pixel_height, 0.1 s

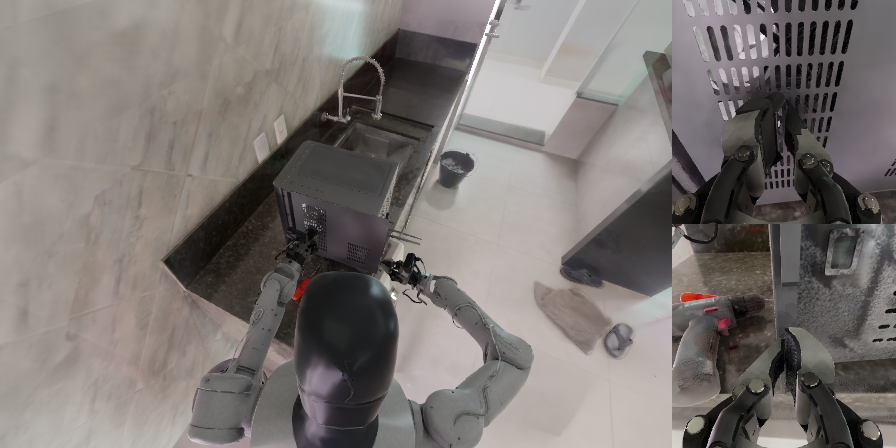R 191 989 585, -89 -3 45, 45 1 89, 0. L -68 902 667, 46 -6 89, 89 0 -46, 0. Camera 1101, 1 79 62, 100 -1 0

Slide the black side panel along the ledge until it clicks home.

R380263113500500500500
